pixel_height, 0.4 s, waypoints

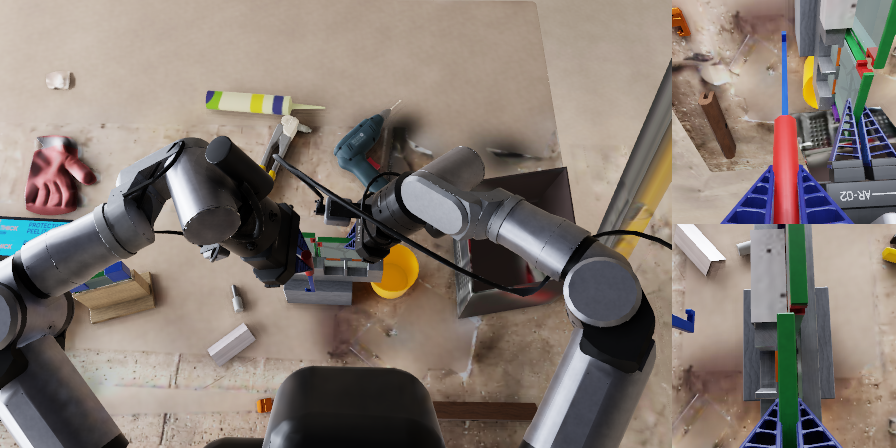R 8 946 393, -53 85 3, 5 -1 100, 10. L -58 827 310, 35 94 1, 7 -4 100, 16. Camera 1173, -1 91 41, 100 1 0

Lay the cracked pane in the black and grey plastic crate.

R348239248500500500495 L307263345500500500484
